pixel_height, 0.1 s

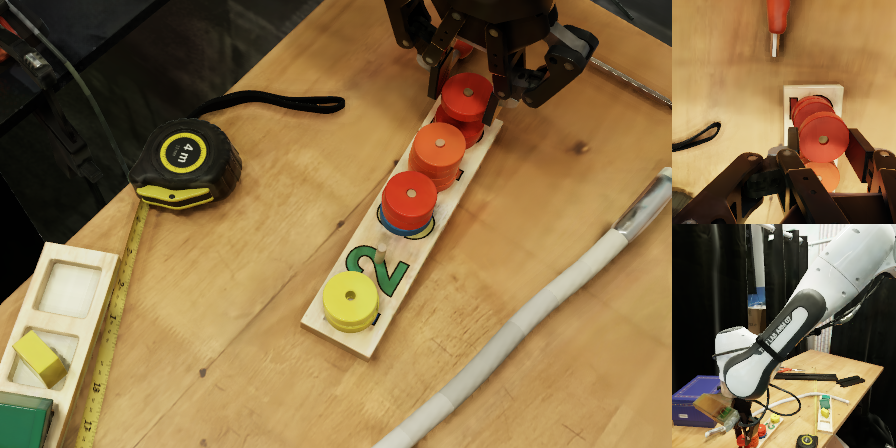R 92 501 364, -1 100 0, 86 1 -51, 35. Camera 568, 0 89 46, 100 0 0

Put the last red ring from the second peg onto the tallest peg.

R470094067500500499465
